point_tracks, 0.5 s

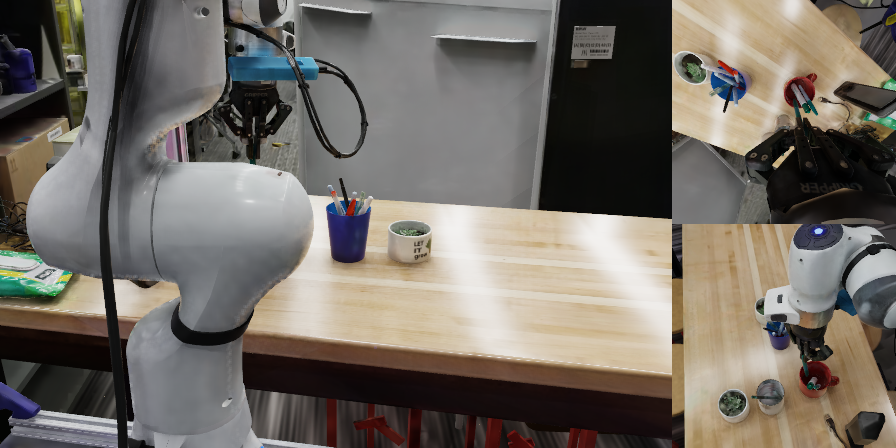R -143 -126 1151, -6 92 40, -94 8 -34, 9. Camera 529, 0 -92 -38
0: (254.4, 81.8, 1.104)
1: (261.6, 150.7, 1.156)
2: (245.3, 151.4, 1.146)

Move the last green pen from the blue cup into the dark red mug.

0: (254.4, 113.1, 1.113)
1: (260.2, 179.5, 1.167)
2: (248.9, 180.4, 1.161)
